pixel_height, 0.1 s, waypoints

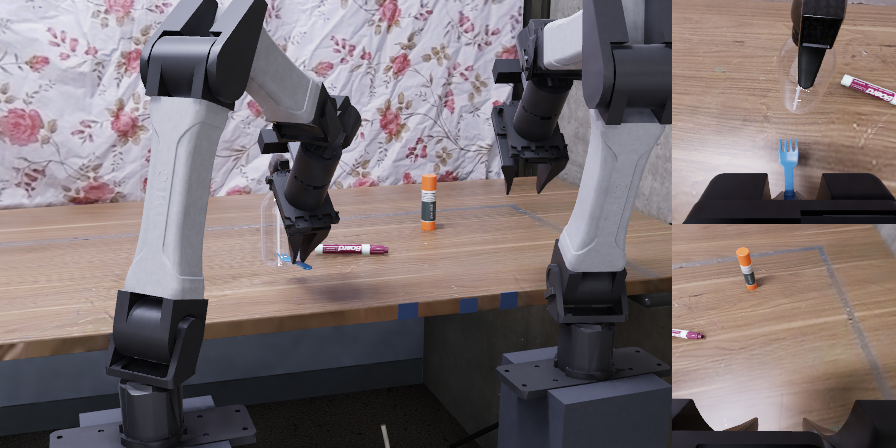R 277 281 1235, -4 72 69, 100 -1 7, 44. L -56 374 1191, -26 77 59, 92 1 39, 10. Camera 430, 0 26 96, 100 0 0

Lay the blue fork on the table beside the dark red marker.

R524187149500500500501 L323253056500492501490
